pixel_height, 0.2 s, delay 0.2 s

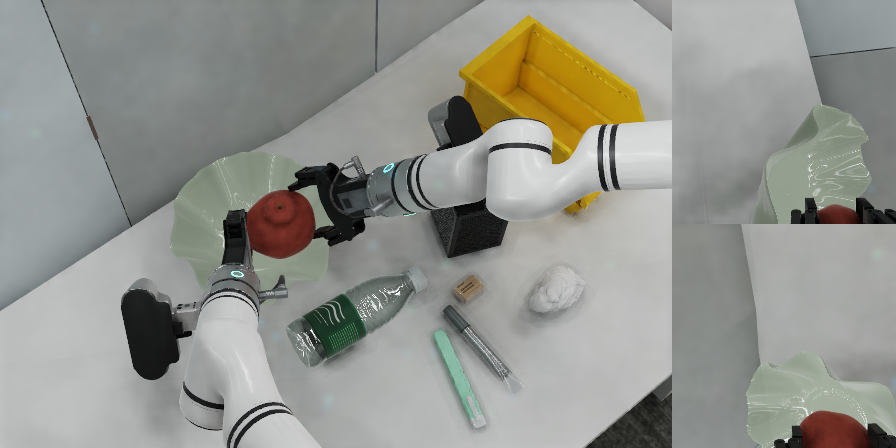R -33 919 551, -61 74 29, 42 61 -67, 56. L -115 930 518, -4 63 78, -10 -78 62, 33. Camera 1011, 0 87 50, 100 0 0

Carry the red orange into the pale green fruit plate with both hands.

R337196117500500500499 L233240107500499500503
